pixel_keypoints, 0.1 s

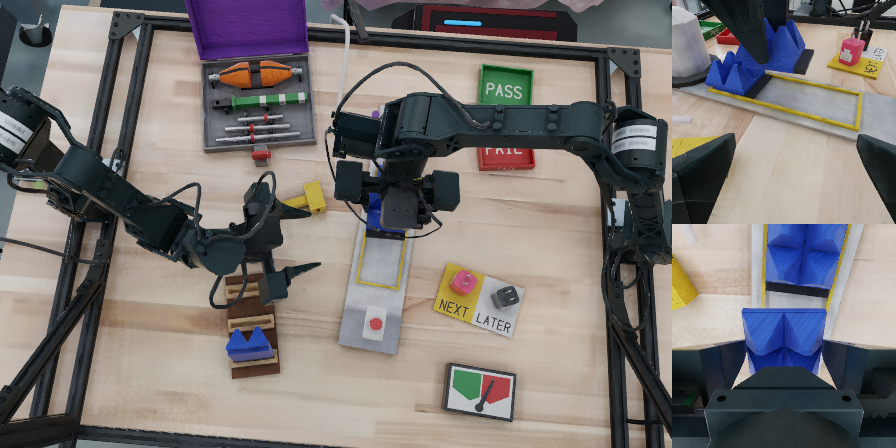R 85 -26 926, -9 46 88, 99 10 5, 64. L -45 26 926, 90 -7 43, 19 95 -26, 79. Camera 964, 0 -26 -97

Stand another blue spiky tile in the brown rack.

R568406479524472472568469485 L401533500478570499467479501
